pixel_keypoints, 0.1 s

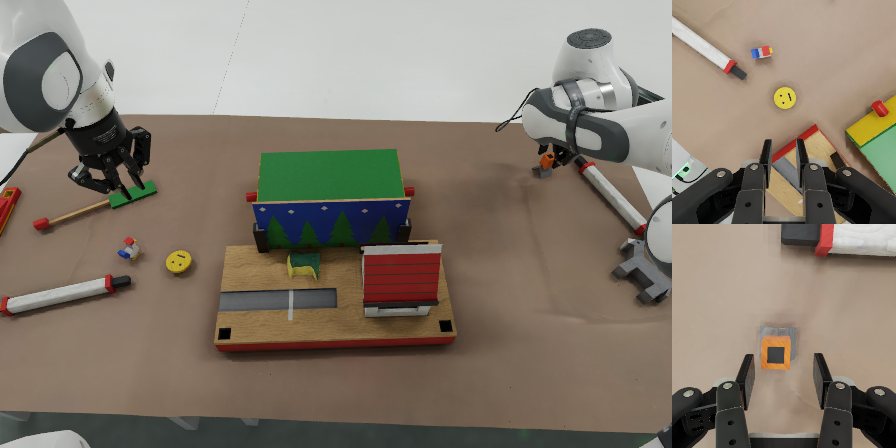R 518 -162 1044, 23 48 85, 39 75 -53, 48. L -347 -62 730, 1 58 82, 61 -65 45, 25. Camera 827, 0 -57 -82

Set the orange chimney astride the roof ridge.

R720355517701388517721418514 L265368500307435498287457502
